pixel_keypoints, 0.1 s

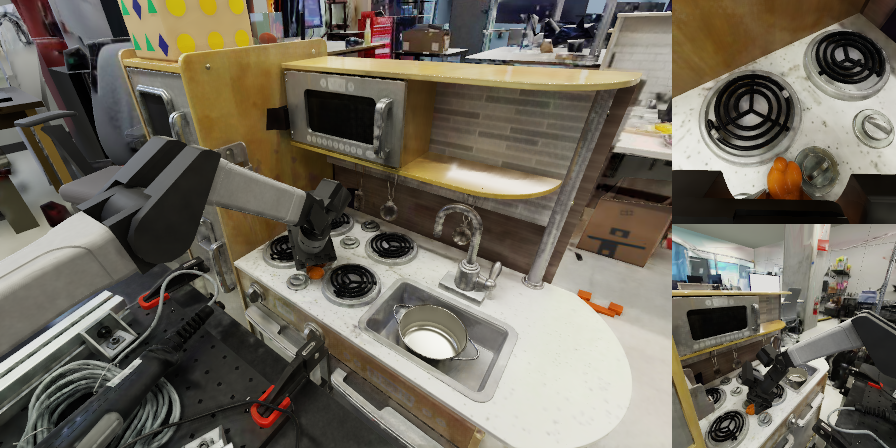R -52 102 756, -14 29 95, 96 -20 21, 37. Camera 575, -4 -84 -54

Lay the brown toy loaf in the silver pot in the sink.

R483548501468566503489559500
